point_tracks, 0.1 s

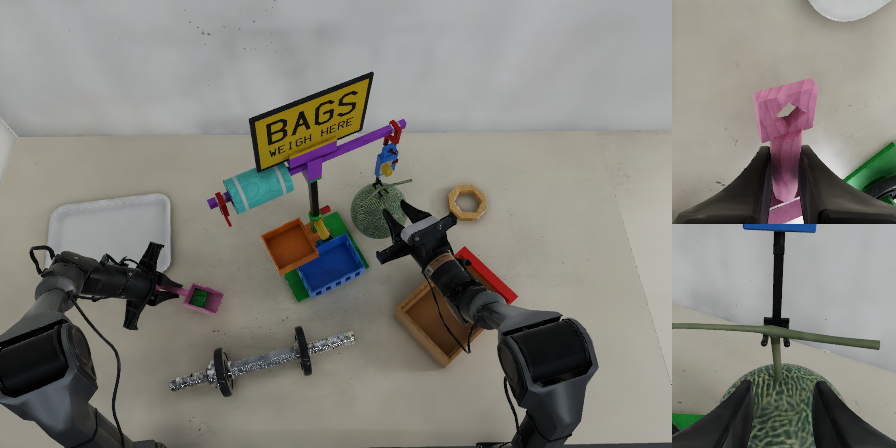R 116 -24 990, -48 -69 54, 87 -45 20, 33. L -325 130 1028, 51 21 84, 28 -96 8, 15. Camera 1046, 0 -43 -90
0: (433.2, 257.1, 0.925)
1: (384.9, 217.8, 0.984)
2: (408.3, 205.6, 0.995)
10: (120.6, 282.0, 0.928)
11: (174.8, 280.8, 1.030)
12: (169.6, 297.7, 1.027)

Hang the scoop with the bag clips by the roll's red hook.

0: (433.2, 257.1, 0.925)
1: (384.6, 217.9, 0.984)
2: (408.5, 205.4, 0.995)
10: (122.0, 289.7, 0.897)
11: (173.3, 285.0, 1.004)
12: (171.2, 295.1, 1.003)
